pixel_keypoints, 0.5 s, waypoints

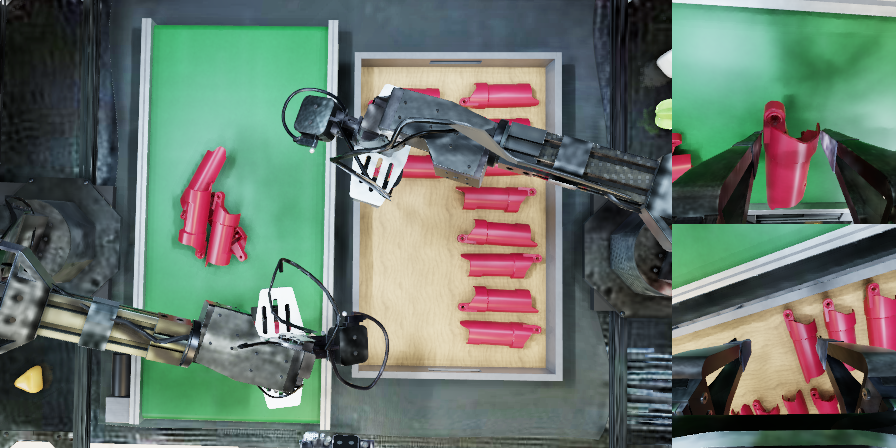R 59 -86 770, -4 10 99, 32 -94 10, 58. L -95 161 788, -16 6 99, 7 100 -5, 39. Camera 885, -3 -3 -100

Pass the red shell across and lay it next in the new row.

R527367471494444465533382479 L468636466452627470459608470
